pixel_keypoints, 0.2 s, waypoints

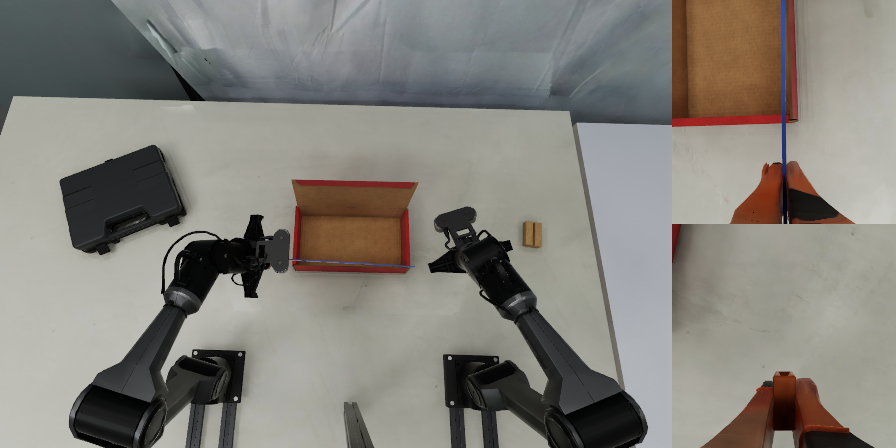R 278 70 842, 17 7 98, 94 -30 -15, 10. L -137 75 829, 34 17 92, -4 98 -17, 2. Camera 971, 0 -31 -95

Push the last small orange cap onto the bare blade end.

R635558483619560484627553488 L405544500436558501437547500
